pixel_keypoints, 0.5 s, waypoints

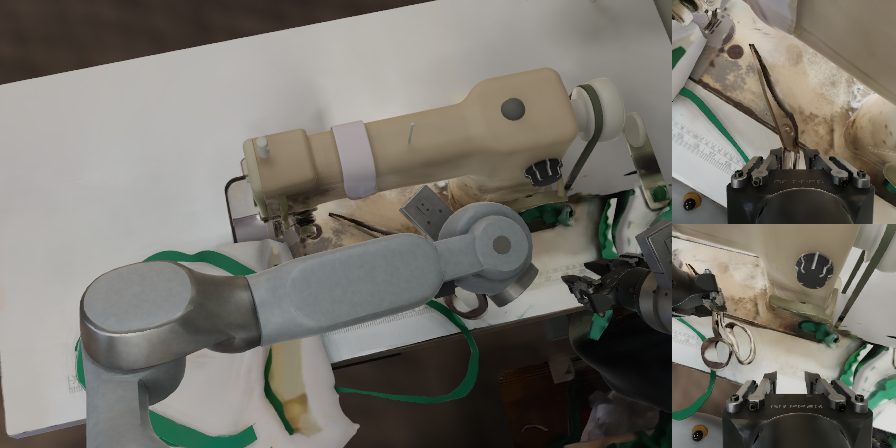R 309 62 1070, -24 -8 97, 87 -47 17, 33. L 128 42 1163, -9 4 100, 71 -70 9, 26. Camera 1162, 0 -34 -94

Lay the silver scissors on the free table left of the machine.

R793594500721588500757556500 L556647430551622436541639439
